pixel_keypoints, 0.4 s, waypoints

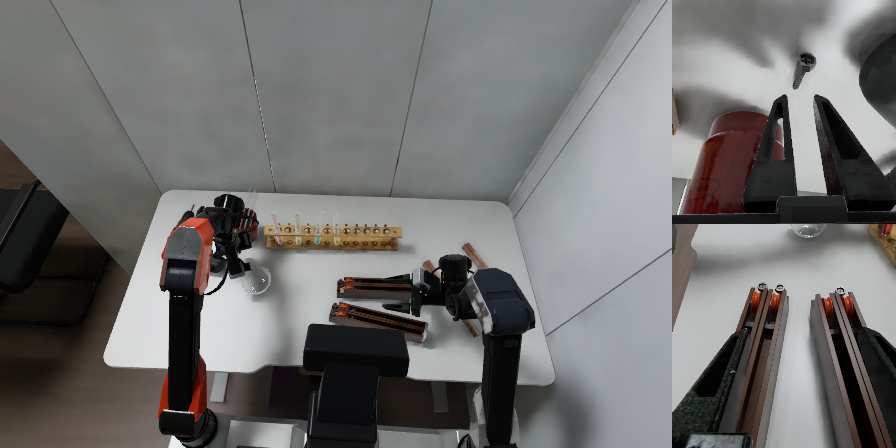R 134 180 1001, -97 3 25, 12 -83 55, 64. L -301 84 1150, -6 39 92, -95 26 -18, 15. Camera 1042, 1 -56 -83

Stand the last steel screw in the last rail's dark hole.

R598604500550628498552579502 L394528519394551516409546517
